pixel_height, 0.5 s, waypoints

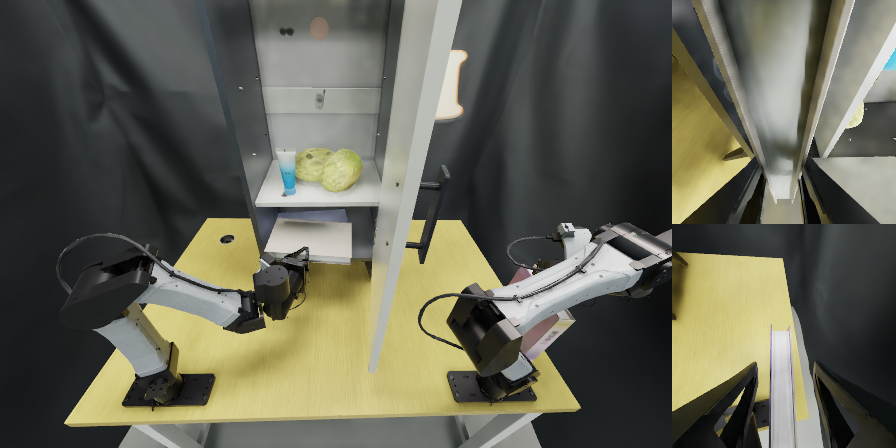R 493 444 385, 18 72 67, 98 -14 -11, 61. L -86 510 511, 26 3 97, 4 -100 1, 31. Camera 723, 0 61 79, 100 0 0

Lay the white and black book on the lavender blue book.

R552274279500500500501 L310238209502493495469
